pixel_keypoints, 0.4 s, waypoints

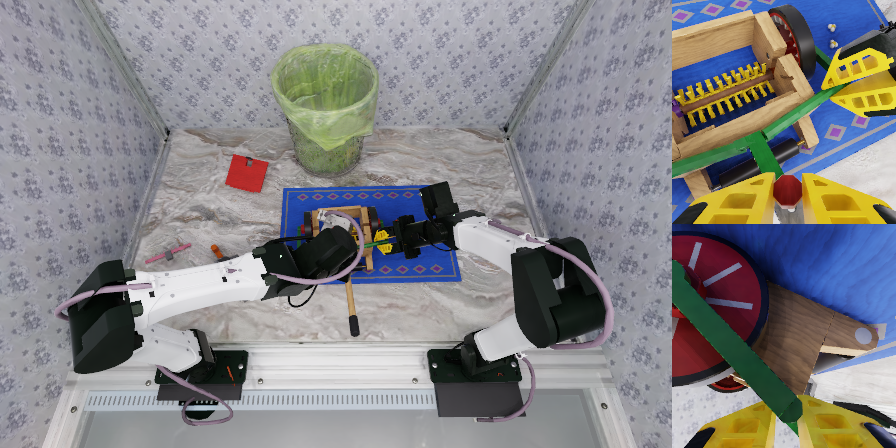R 112 47 858, -73 21 65, 19 98 -10, 10. L 17 63 773, 40 -14 91, 90 23 -37, 12. Camera 853, -1 -50 -87

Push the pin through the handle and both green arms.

R588515499544522499546534501 L485566501512548504504544499
